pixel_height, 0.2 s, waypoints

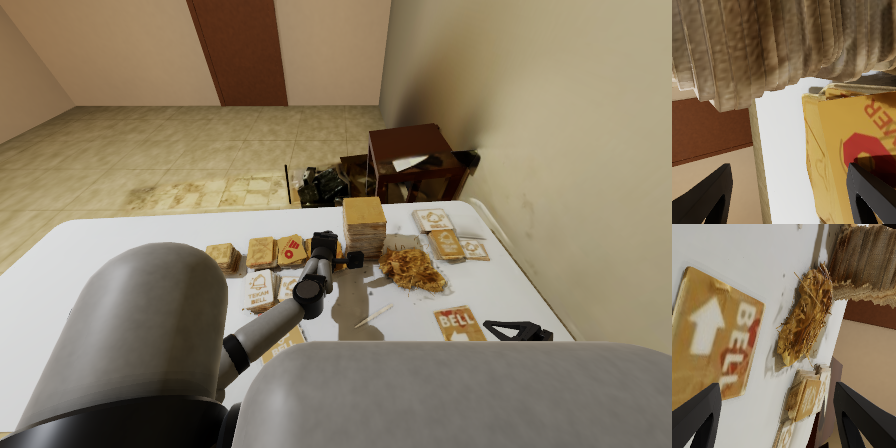R 324 521 173, -53 50 68, -31 -87 39, 59. L -24 556 457, 13 42 90, -6 91 -42, 59. Base. Camera 603, 0 72 69, 100 0 0

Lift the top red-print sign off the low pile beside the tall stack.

R490336082500500500501 L324244061499499500501 B499500501
